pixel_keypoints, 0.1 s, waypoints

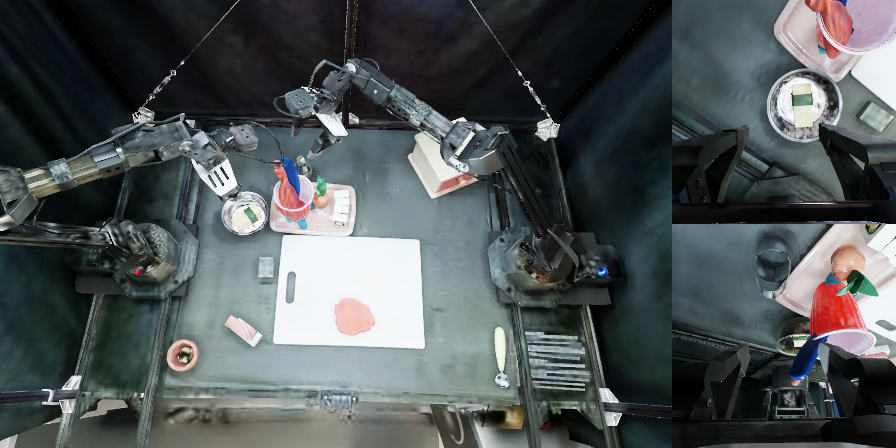R -80 -194 941, -55 59 59, 52 80 -32, 67. L -251 -91 895, 13 27 95, 56 78 -30, 66. Camera 967, 1 -37 -93

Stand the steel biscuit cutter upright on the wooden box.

R492336546457369541475409539 L369407496403462495384418498
